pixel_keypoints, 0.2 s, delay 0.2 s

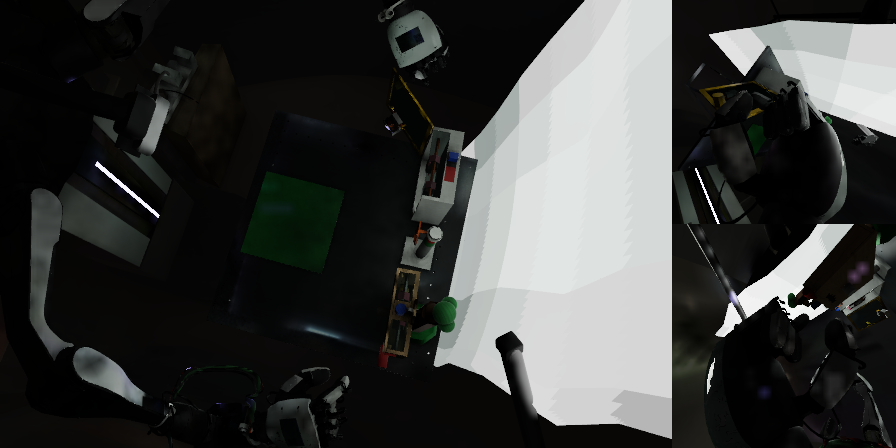R -4 274 939, 56 -64 54, -72 -5 69, 27, tips 19 98 73, 20 47 77, 16 74 8, 35 72 0, 51 73 -14. L 180 -341 1103, 1 28 96, 41 87 -26, 0, tips 32 -81 64, 29 -53 65, 21 -72 11, 36 -69 -3, 50 -67 -14. Camera 1162, 0 -26 -97

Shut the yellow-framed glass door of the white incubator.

R458815500508735498487724502t500499500i500501500l500500500 L592219530585275528580264527l500500500
